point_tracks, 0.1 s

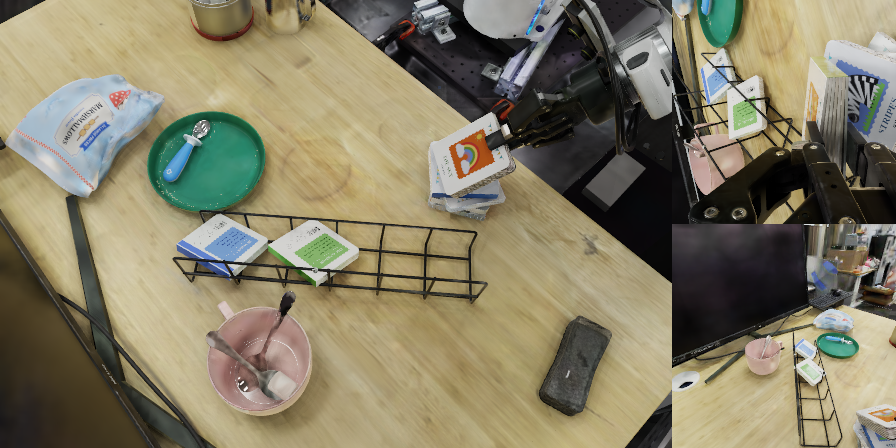R 226 -112 764, -76 40 52, 62 19 76, 20. Camera 757, 0 -45 -89
0: (585.6, 98.5, 0.702)
1: (493.7, 138.6, 0.749)
2: (504.9, 147.3, 0.779)

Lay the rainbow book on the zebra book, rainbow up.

0: (579.7, 101.4, 0.712)
1: (491.8, 142.9, 0.763)
2: (497.2, 147.7, 0.778)
